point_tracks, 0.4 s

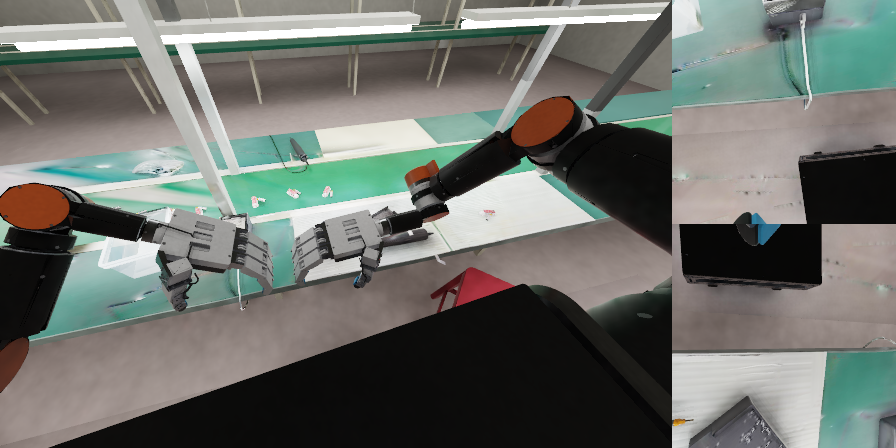R 9 137 610, 0 65 76, 94 26 -22, 115, tips -101 -41 148, -146 -178 140, -117 -193 138, -89 -212 135. L -282 145 507, -49 63 60, 65 -20 73, 143, tips -104 36 147, -156 204 128, -126 221 127, -94 233 127. Base. Head -17 49. Camera 696, 0 -65 -76
0: (340.0, 250.1, 0.519)
1: (316.1, 267.9, 0.625)
2: (363.7, 283.3, 0.596)
3: (-0.101, -0.041, 0.148)
4: (-0.146, -0.178, 0.140)
5: (-0.117, -0.193, 0.138)
6: (-0.089, -0.212, 0.135)
10: (218.9, 260.7, 0.434)
11: (243.8, 275.9, 0.567)
12: (164.9, 306.1, 0.447)
13: (-0.104, 0.036, 0.147)
14: (-0.156, 0.204, 0.128)
15: (-0.126, 0.221, 0.127)
16: (-0.094, 0.233, 0.127)
base: (0.000, 0.000, 0.000)
head: (-0.297, 0.850)

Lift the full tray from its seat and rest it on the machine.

0: (340.0, 250.1, 0.519)
1: (315.8, 267.7, 0.625)
2: (364.1, 283.4, 0.595)
5: (-0.116, -0.193, 0.138)
10: (219.0, 260.5, 0.435)
11: (244.0, 275.8, 0.567)
12: (164.9, 306.1, 0.447)
13: (-0.105, 0.035, 0.147)
15: (-0.127, 0.221, 0.126)
base: (0.018, 0.008, 0.005)
head: (-0.296, 0.849)
